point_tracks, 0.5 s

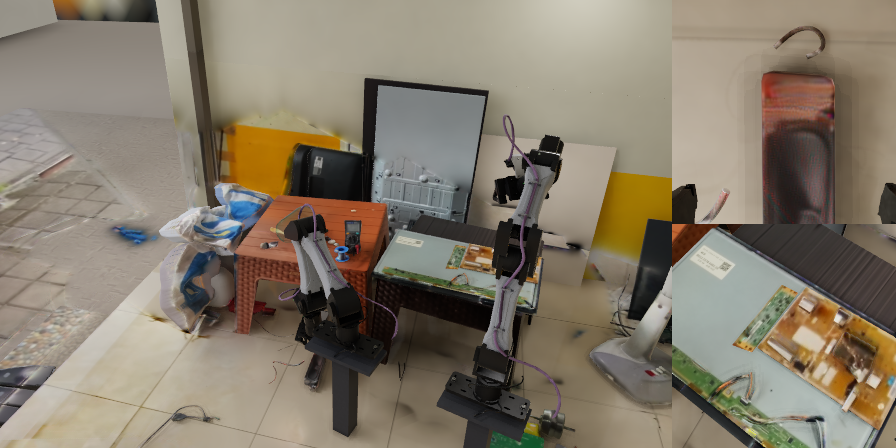R 488 -80 1543, -16 22 96, 98 -11 18, 89. L -68 414 1911, 5 69 72, 97 13 -19, 71. Camera 1039, 0 -87 -49
0: (532.9, 182.7, 1.427)
1: (493.3, 197.3, 1.533)
2: (529.2, 193.6, 1.553)
10: (313.4, 324.6, 1.825)
11: (328.9, 346.4, 1.903)
12: (303.5, 341.9, 1.920)

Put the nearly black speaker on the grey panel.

0: (532.9, 182.7, 1.427)
1: (493.2, 197.3, 1.533)
2: (529.4, 193.5, 1.553)
10: (314.8, 326.6, 1.821)
11: (330.3, 349.2, 1.896)
12: (304.7, 344.8, 1.914)
